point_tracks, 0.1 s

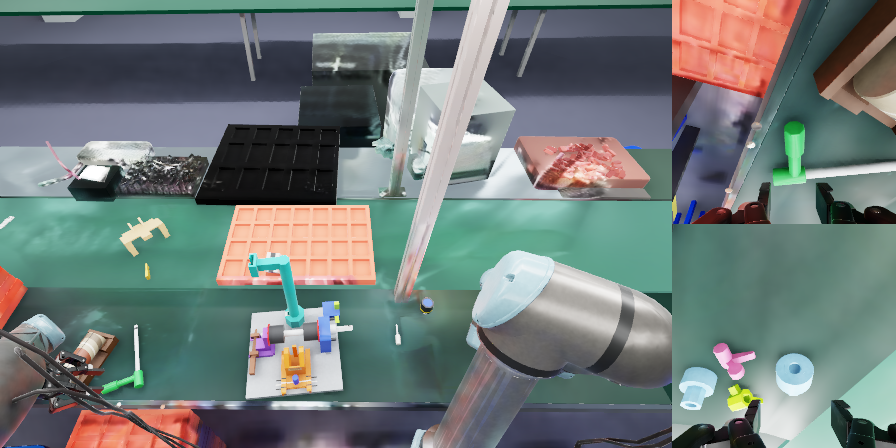R 572 237 1018, 67 33 67, -30 -70 65, 61. L -587 387 885, 61 33 73, -35 -71 61, 41. Camera 974, 0 -68 -73
0: (523.9, 299.6, 0.938)
1: (547.2, 319.9, 0.992)
2: (528.3, 295.7, 1.044)
10: (39.0, 380.2, 0.798)
11: (98.4, 369.1, 0.903)
12: (97.0, 393.1, 0.866)

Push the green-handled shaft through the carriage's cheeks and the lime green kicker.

0: (523.9, 299.6, 0.938)
1: (547.2, 319.9, 0.992)
2: (528.4, 295.8, 1.044)
10: (36.3, 380.4, 0.798)
11: (96.1, 369.0, 0.903)
12: (95.0, 392.5, 0.866)
